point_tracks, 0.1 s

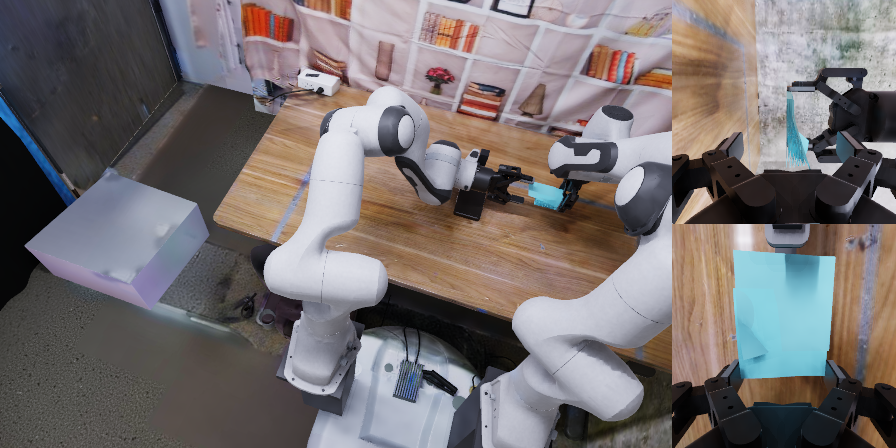R 646 -73 1389, 0 56 83, 33 -78 53, 73. L 554 -96 1415, 94 28 -19, 0 -56 -83, 85. Camera 1249, 0 -56 -83
0: (579.9, 171.1, 1.290)
1: (561.1, 211.0, 1.365)
2: (563.9, 186.4, 1.414)
10: (485.4, 180.1, 1.437)
11: (532.7, 179.3, 1.372)
12: (520.9, 201.8, 1.458)

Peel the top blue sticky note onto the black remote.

0: (579.9, 171.0, 1.290)
1: (561.1, 210.6, 1.365)
2: (563.9, 186.7, 1.413)
10: (485.6, 180.1, 1.438)
11: (532.9, 179.3, 1.373)
12: (521.1, 201.7, 1.459)
